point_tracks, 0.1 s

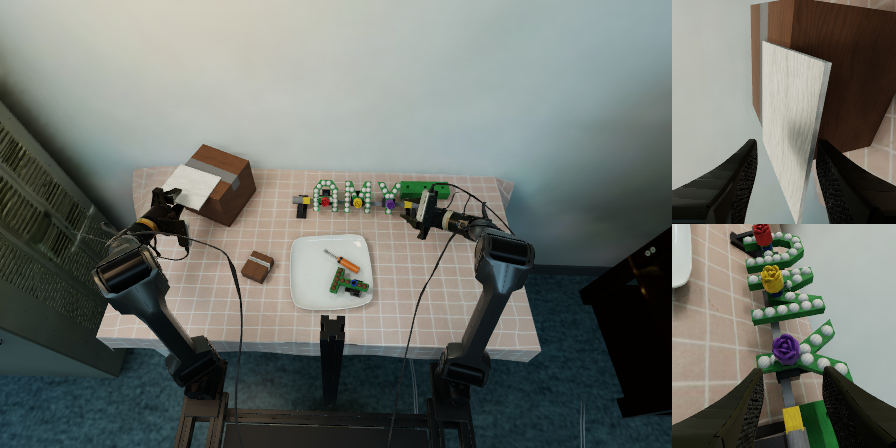R 211 -45 1120, -72 -28 64, 20 -96 -19, 42. L -440 -69 1052, 22 -58 78, -10 79 61, 42. Camera 1019, 2 -54 -84
0: (443.3, 219.7, 1.043)
1: (404.6, 218.9, 1.126)
2: (409.6, 198.5, 1.114)
10: (151.9, 224.4, 0.958)
11: (179.8, 208.3, 1.071)
12: (176.2, 190.0, 1.033)

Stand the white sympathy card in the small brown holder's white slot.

0: (443.3, 219.7, 1.043)
1: (404.5, 218.9, 1.126)
2: (409.6, 198.5, 1.114)
10: (153.7, 220.6, 0.969)
11: (180.3, 204.8, 1.081)
12: (177.1, 187.6, 1.046)
